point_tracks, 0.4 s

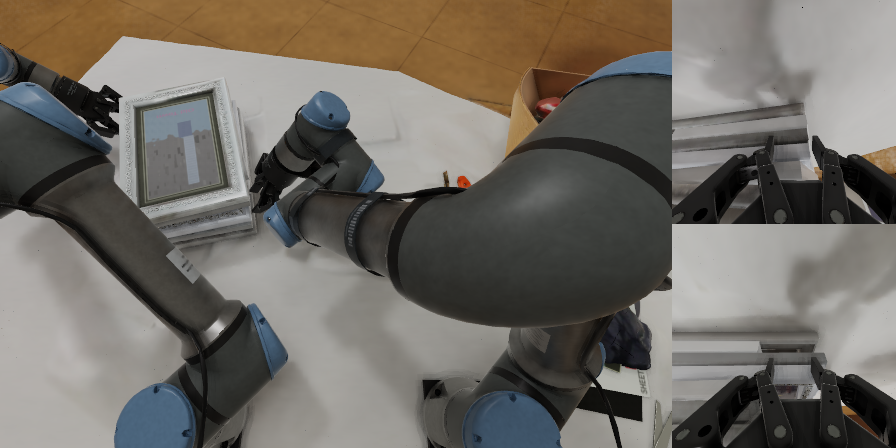R -188 -57 765, -57 45 69, 21 89 -40, 50. L -536 -262 867, 69 31 65, 1 -91 41, 51. Camera 754, 0 -42 -91
0: (279.2, 171.5, 0.683)
1: (254.5, 187.3, 0.779)
2: (257.9, 212.9, 0.751)
10: (81.1, 101.0, 0.789)
11: (138.8, 115.7, 0.882)
12: (131.6, 136.5, 0.853)

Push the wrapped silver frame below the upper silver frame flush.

0: (277.5, 172.0, 0.683)
1: (253.1, 187.8, 0.779)
2: (256.5, 213.5, 0.751)
10: (81.8, 100.5, 0.785)
11: (139.6, 115.4, 0.878)
12: (132.5, 136.2, 0.849)
